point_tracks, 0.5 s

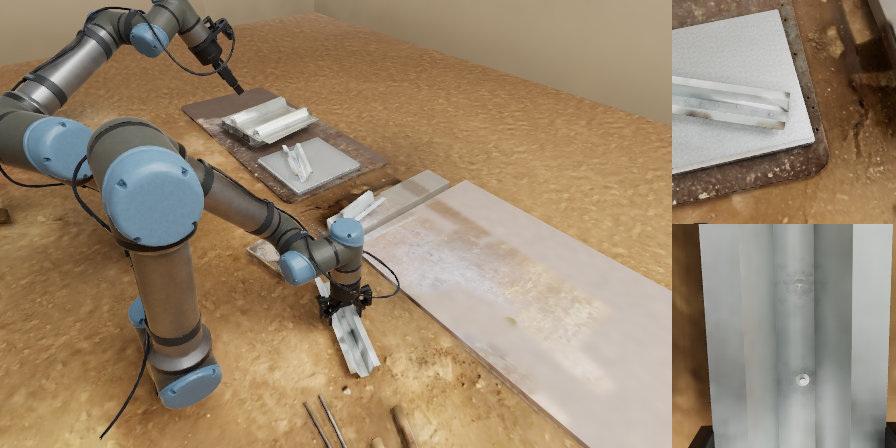R 22 254 1059, 0 76 65, 95 -20 24, 78. L -304 -418 1210, 43 52 74, 46 59 -67, 87. Camera 909, 1 -76 -65
0: (345.1, 289.1, 0.982)
1: (326.8, 323.1, 1.047)
2: (361.3, 313.7, 1.071)
10: (211.5, 55.7, 1.121)
11: (242.5, 94.5, 1.174)
12: (232.5, 82.2, 1.246)

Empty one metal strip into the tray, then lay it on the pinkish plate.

0: (340.3, 268.8, 0.967)
1: (329.7, 303.9, 1.034)
2: (349.6, 296.7, 1.053)
